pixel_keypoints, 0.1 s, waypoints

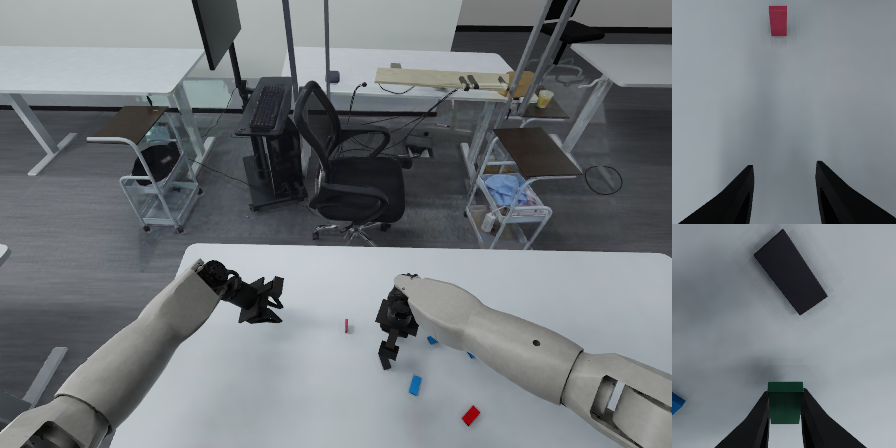R 158 288 889, 3 66 75, -92 -27 27, 20. L -149 230 855, 64 53 56, -1 73 -68, 38. Base. Camera 887, 0 -68 -73

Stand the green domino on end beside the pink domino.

R563601537553655499544643503 L406604500442647503444620497 B500500500
